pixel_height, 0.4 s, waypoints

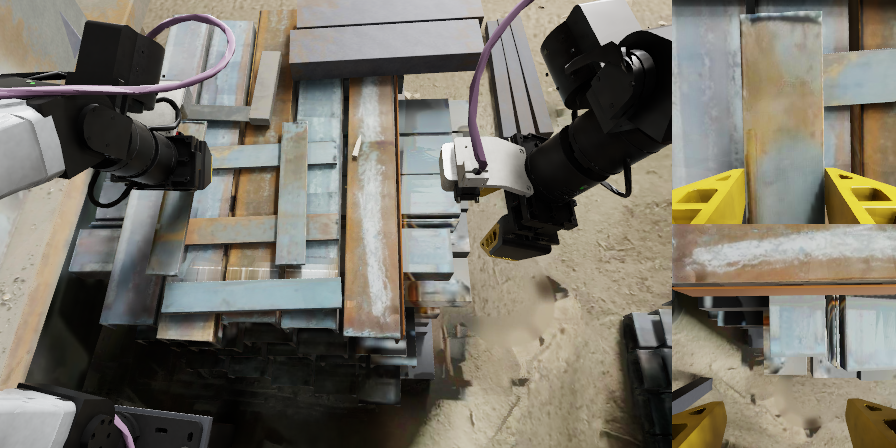R 146 454 213, -41 91 -1, 1 2 100, 61. L -231 488 305, -2 92 39, 100 4 -3, 39. Camera 554, -5 91 41, 100 5 0

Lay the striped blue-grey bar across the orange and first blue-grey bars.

R487215099499501500501 L208158053503491503461
